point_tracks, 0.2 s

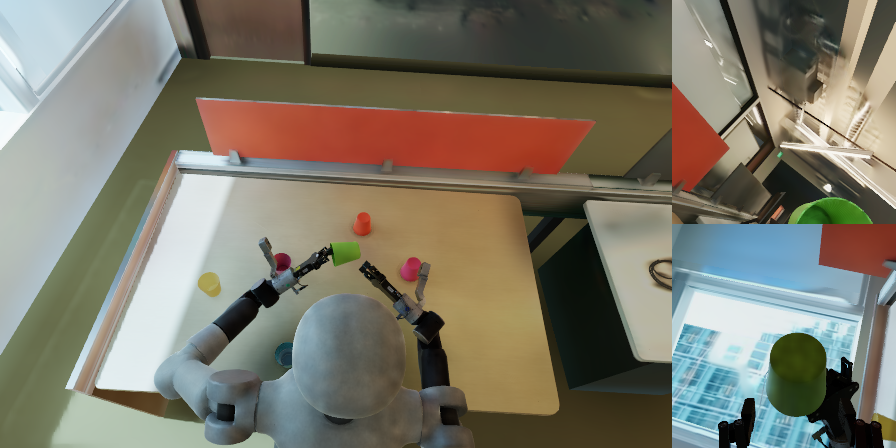R 92 136 1158, -72 -68 15, -9 30 95, 69. L -19 87 1201, 83 -55 -12, 5 28 -96, 2. Camera 1344, 3 -54 -84
0: (394.9, 295.9, 1.140)
1: (368.3, 265.4, 1.116)
2: (363.6, 270.9, 1.200)
10: (299.4, 271.6, 1.215)
11: (330.2, 252.6, 1.190)
12: (329.9, 250.1, 1.212)

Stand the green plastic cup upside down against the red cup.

0: (394.8, 295.6, 1.140)
1: (368.1, 265.0, 1.117)
2: (363.5, 270.7, 1.201)
10: (299.5, 271.6, 1.214)
11: (330.4, 252.4, 1.191)
12: (330.1, 250.2, 1.210)
